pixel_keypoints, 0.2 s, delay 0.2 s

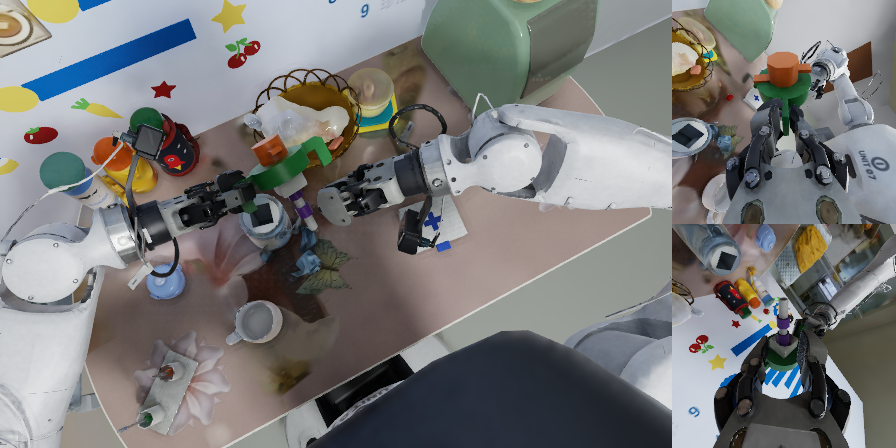R -12 -35 594, -89 25 37, -17 59 -79, 41. L -126 -47 566, 87 -37 31, 40 19 -90, 8. Camera 914, 0 -26 -97

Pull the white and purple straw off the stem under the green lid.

R556435518484452517475488512 L324497499412450506409448493
